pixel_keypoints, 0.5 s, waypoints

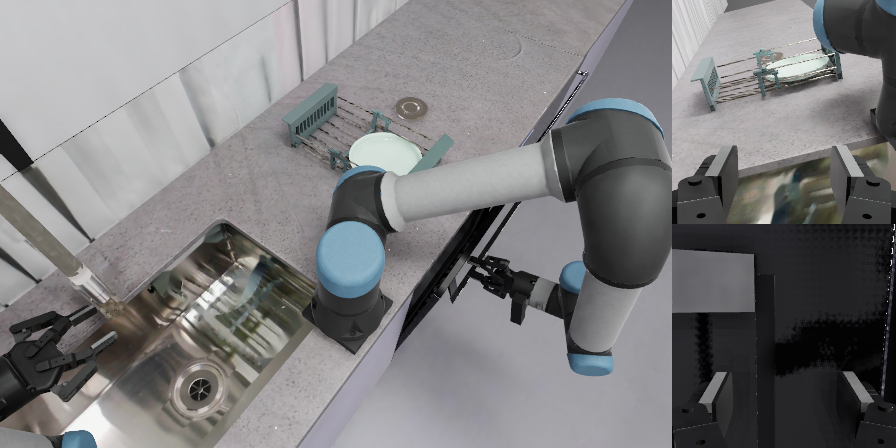R 365 117 1135, -76 -30 58, -24 -69 -68, 50. L -368 158 658, 64 -49 59, 70 68 -21, 45. Camera 856, 0 -57 -82

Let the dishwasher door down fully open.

R678603527633570496641554492 L176735501275678501248629502
